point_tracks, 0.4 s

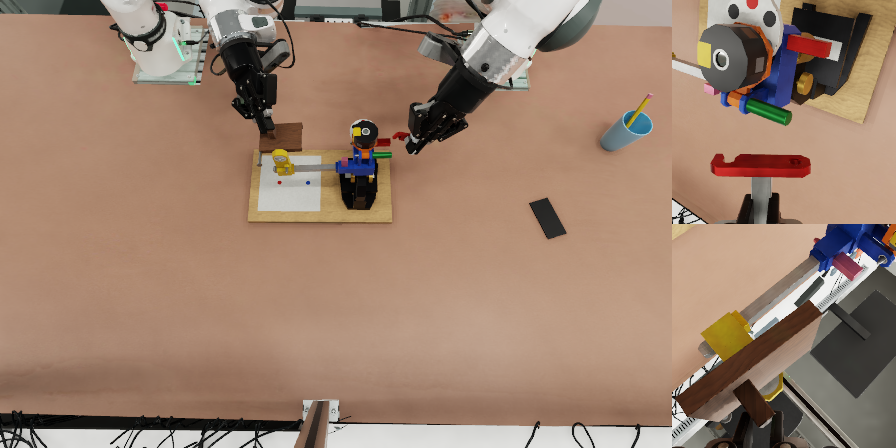R -146 -205 758, 34 94 2, 72 -24 -65, 16. L 151 -149 695, -44 55 71, 85 2 52, 12. Camera 936, 0 -32 -95
0: (246.0, 71.5, 0.756)
1: (261.1, 129.5, 0.770)
2: (271.1, 122.3, 0.747)
10: (457.3, 96.7, 0.609)
11: (420.7, 147.6, 0.703)
12: (408.4, 145.4, 0.686)

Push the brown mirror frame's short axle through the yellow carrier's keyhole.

0: (243.6, 75.9, 0.768)
1: (261.7, 131.5, 0.781)
2: (267.1, 127.6, 0.767)
10: (407.5, 123.3, 0.610)
11: (374.6, 168.6, 0.703)
12: (366.1, 167.3, 0.693)
